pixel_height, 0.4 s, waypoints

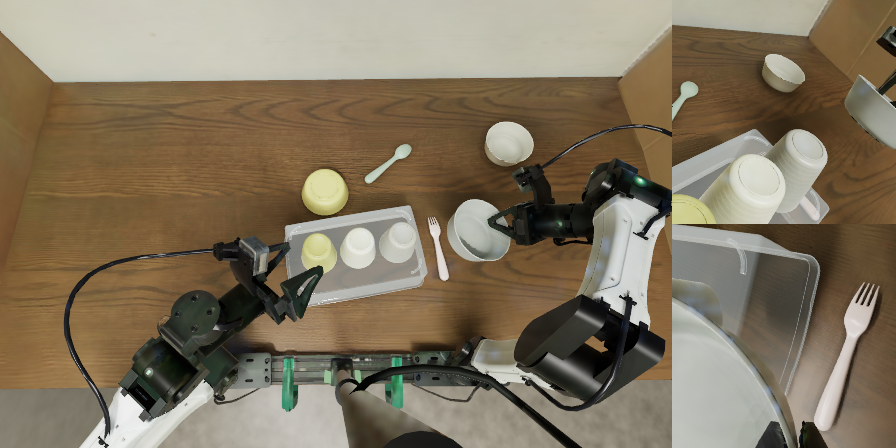R 307 698 240, -59 77 24, 78 48 39, 6. L -57 604 142, 72 20 66, 66 -47 -58, 83. Camera 910, 0 95 32, 100 0 0

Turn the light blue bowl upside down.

R472214238501500503494 L302261286543513547501
